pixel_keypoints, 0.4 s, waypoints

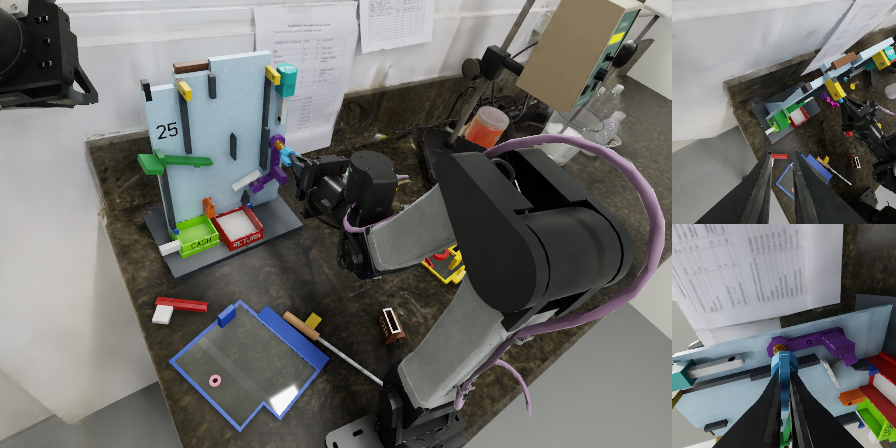R -68 -105 649, -60 -58 55, -25 79 56, 6. L -267 -133 392, 4 7 100, 99 -13 -3, 17. Camera 597, 20 -64 -74

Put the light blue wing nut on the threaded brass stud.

R502462495461396497459411492 L131205498257304499227310499
